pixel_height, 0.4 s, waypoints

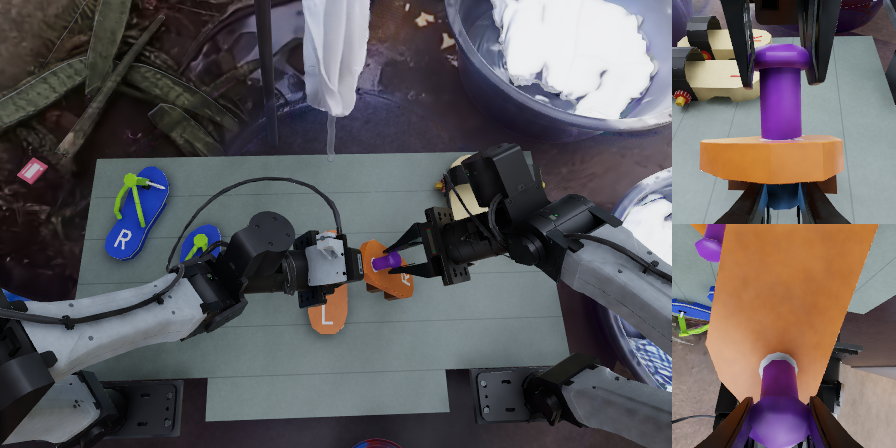R 100 601 144, -76 64 -9, 21 12 -97, 27. L 47 639 139, 88 45 13, 12 6 -99, 17. Camera 883, 2 95 31, 100 -2 0

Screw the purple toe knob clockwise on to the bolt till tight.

R396260282500500500522 L357268244500498500483
